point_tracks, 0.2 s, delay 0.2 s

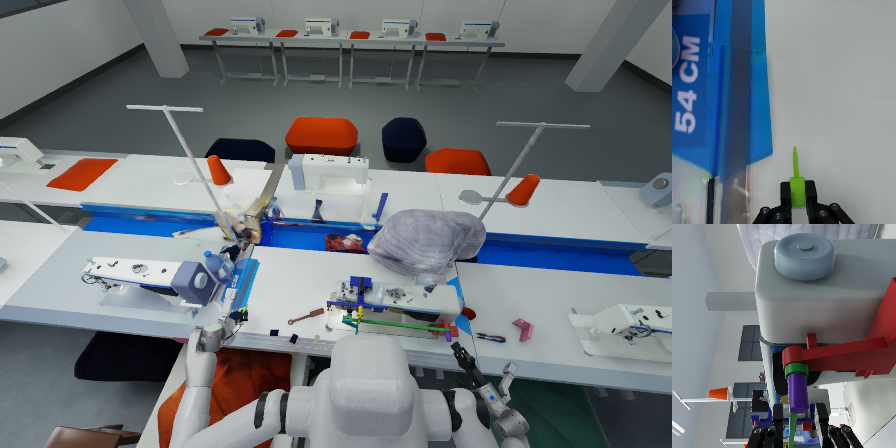R 453 465 953, -40 -71 58, 1 63 78, 26. L -425 406 1165, 8 -2 100, 99 8 -8, 11. Camera 1210, -1 -64 -77
0: (479.8, 381.6, 0.883)
1: (458.7, 345.9, 0.935)
2: (454.3, 349.0, 0.971)
10: (230.8, 323.0, 1.045)
11: (247.0, 312.6, 1.164)
12: (240.4, 311.9, 1.166)

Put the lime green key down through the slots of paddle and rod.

0: (479.8, 381.6, 0.884)
1: (458.7, 345.9, 0.935)
2: (454.4, 348.9, 0.971)
10: (230.9, 322.1, 1.043)
11: (246.2, 311.4, 1.161)
12: (242.0, 310.9, 1.163)
